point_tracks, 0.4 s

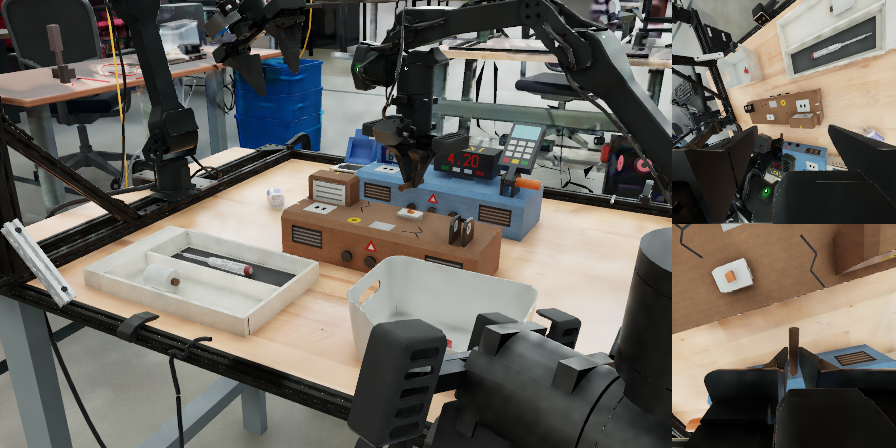R 126 -74 1032, 1 92 38, -71 -26 65, 10. L -89 -219 933, 38 93 3, -63 23 74, 79. Camera 426, -1 -92 -38
0: (415.0, 106.6, 0.986)
1: (419.3, 181.0, 1.022)
2: (405.1, 177.1, 1.041)
10: (246.0, 1.7, 0.929)
11: (258.6, 90.0, 0.969)
12: (295.9, 63.0, 0.896)

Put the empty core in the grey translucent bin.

0: (399.5, 110.4, 0.903)
1: (397.0, 189.9, 0.946)
2: (386.8, 186.2, 0.958)
10: (246.0, 1.7, 0.929)
11: (258.5, 90.1, 0.970)
12: (296.1, 62.7, 0.896)
